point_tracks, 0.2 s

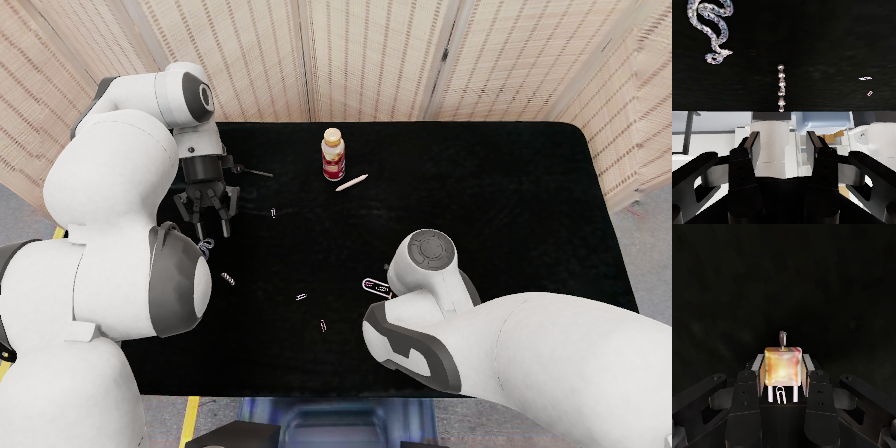R 144 160 837, 1 38 93, -34 87 -35, 31. L -261 14 776, 12 98 16, 99 -13 0, 42. Camera 857, -2 -38 -92
0: (407.1, 281.6, 0.726)
1: (401.4, 283.2, 0.846)
2: (395.2, 303.8, 0.828)
10: (203.9, 174.3, 0.757)
11: (228.4, 228.5, 0.775)
12: (199.8, 232.2, 0.776)

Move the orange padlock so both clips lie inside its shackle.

0: (406.9, 280.5, 0.727)
1: (399.5, 288.6, 0.841)
2: (397.0, 296.7, 0.834)
10: (204.0, 174.3, 0.757)
11: (228.5, 228.5, 0.776)
12: (200.0, 232.2, 0.776)
